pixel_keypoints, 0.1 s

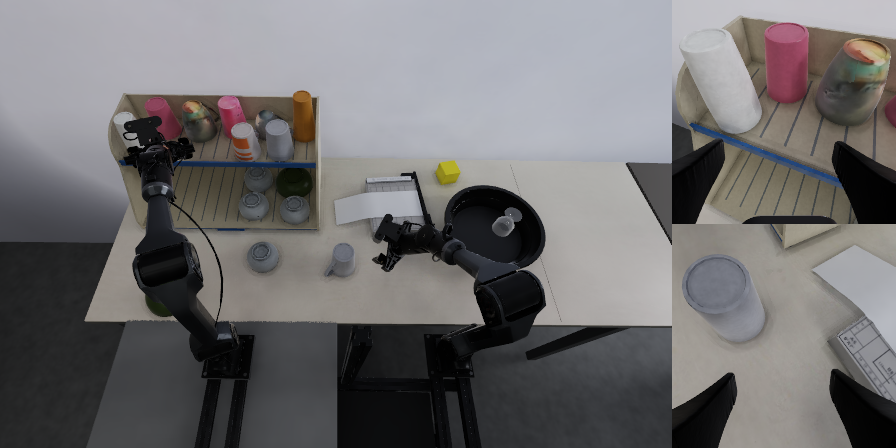R 140 73 1020, -45 19 87, 47 -78 41, 80. L -472 -205 930, -36 -36 86, 92 -26 28, 93. Camera 1017, 2 -52 -86

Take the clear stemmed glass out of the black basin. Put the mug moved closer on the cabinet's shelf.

R582529498549549508566516499 L339414508367392507320401507
